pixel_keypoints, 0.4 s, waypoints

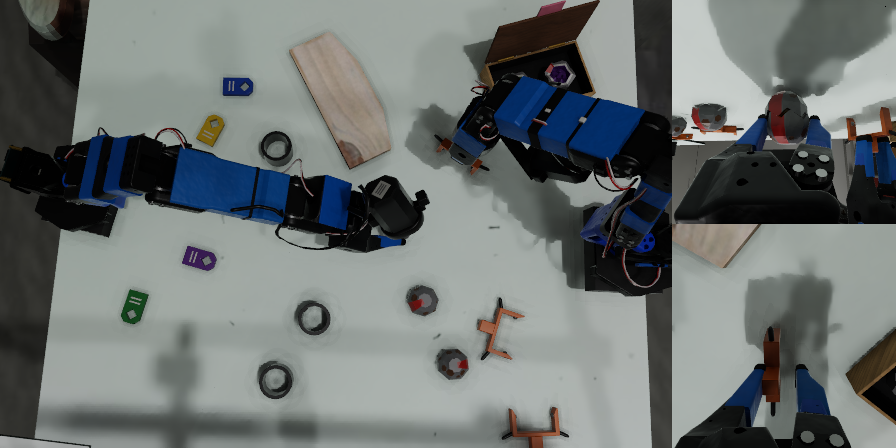R 164 -99 702, 0 17 98, 56 -81 14, 25. L 72 2 695, 75 21 63, 14 -98 16, 37. Camera 722, 0 -16 -99

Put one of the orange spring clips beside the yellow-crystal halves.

R659323498628388501637369495 L482472502562466501555545498
